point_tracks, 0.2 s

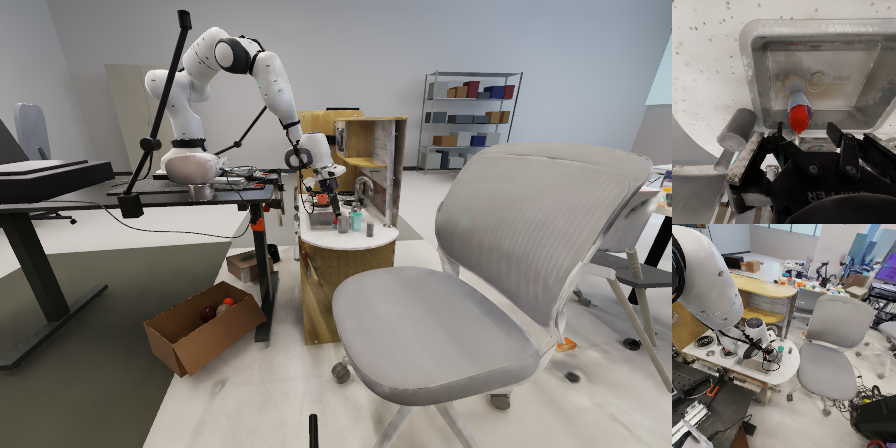R 5 -40 1137, 25 89 37, -13 -35 93, 73. Camera 468, 0 -94 -35
0: (329.8, 187.9, 1.093)
1: (338.7, 218.2, 1.094)
2: (335.7, 211.2, 1.181)

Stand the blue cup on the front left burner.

0: (331.4, 191.0, 1.095)
1: (340.3, 221.2, 1.097)
2: (337.2, 214.1, 1.183)
